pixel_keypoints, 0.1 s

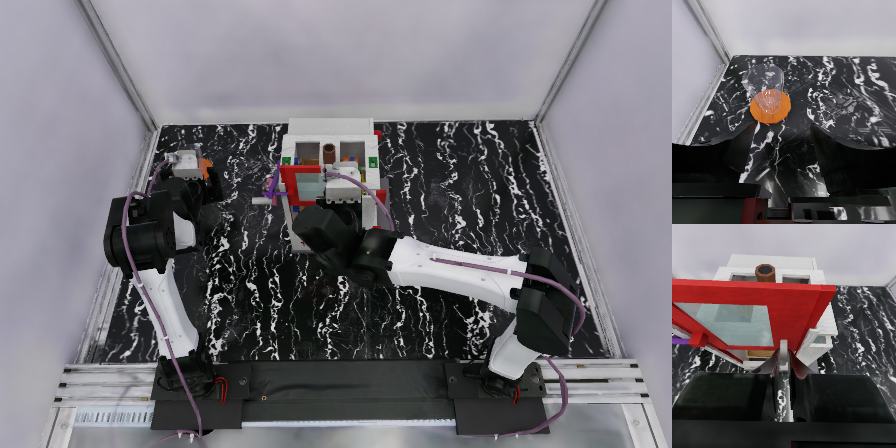R 12 -42 858, 2 -69 72, 100 -2 -5, 10. L -360 -118 1132, -7 -74 67, 100 -5 5, 82. Camera 959, -1 -52 -86

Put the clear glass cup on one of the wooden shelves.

R505534502501468501511468501 L354479504375424498339431496
